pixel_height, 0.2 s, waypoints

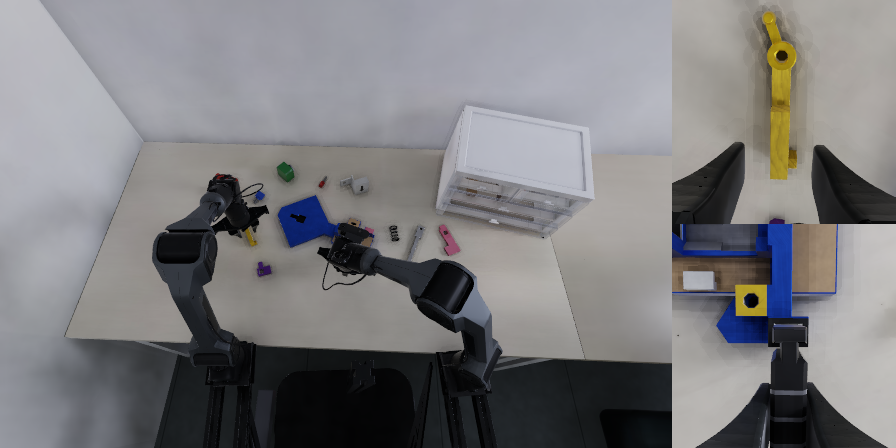R 28 931 351, 9 97 24, 92 1 -39, 16. L -280 937 462, 0 100 -1, 90 0 43, 37. Camera 992, -1 89 46, 100 1 0

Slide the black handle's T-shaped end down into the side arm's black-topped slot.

R349265054500500499485 L246231056500500500499
